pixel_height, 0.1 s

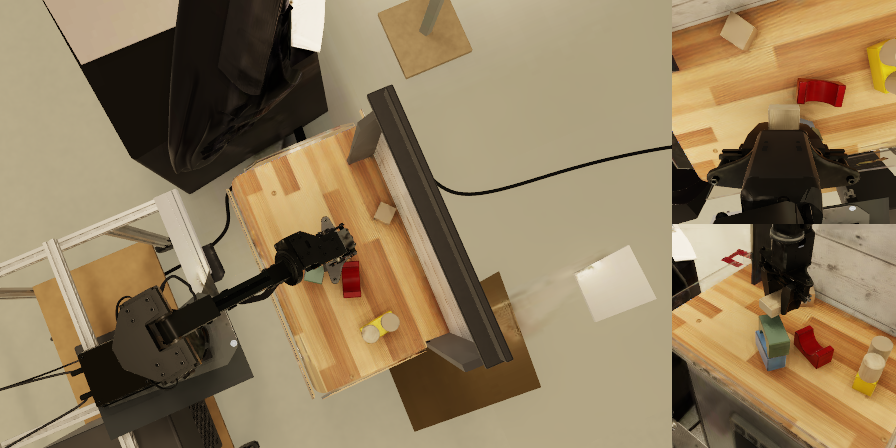R -9 1131 53, -1 100 0, 15 1 -99, 28. Camera 1220, 0 100 9, 100 0 0

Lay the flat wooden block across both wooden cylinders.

R340269097500496500489
